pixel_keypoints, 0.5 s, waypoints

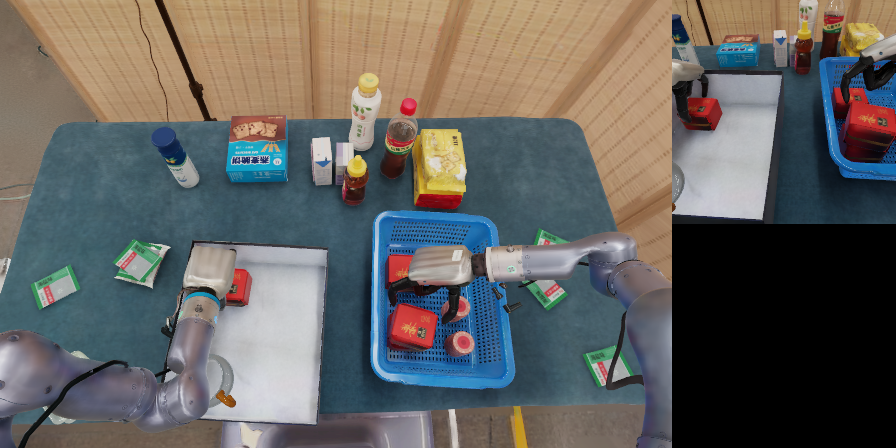R 154 157 711, -26 93 25, -94 -31 16, 86, tips -24 75 131, -35 145 135, -34 80 85, -48 80 71, -62 79 58. L -224 123 788, -4 43 90, 8 -90 43, 78, tips -5 76 134, 8 142 142, 19 78 94, 34 77 79, 51 79 68. Camera 831, 2 -42 -91

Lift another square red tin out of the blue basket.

R602545523610647522553617522t500501499 L366542413389538430377617422t500500500
